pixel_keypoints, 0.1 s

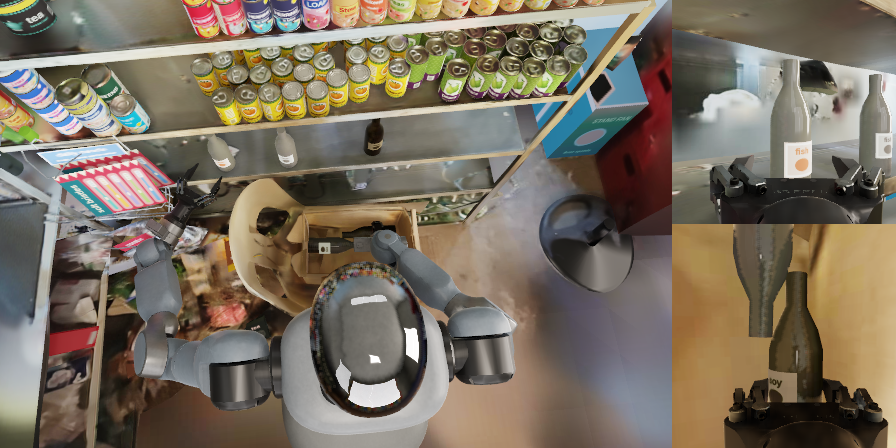R 140 36 1545, -2 -11 99, -5 -99 -11, 57. L -384 -160 1307, 50 -85 20, 87 47 -17, 86. Camera 951, -2 -31 -95

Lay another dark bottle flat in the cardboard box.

R542523502539535502538498502 L352471500388432500361411499
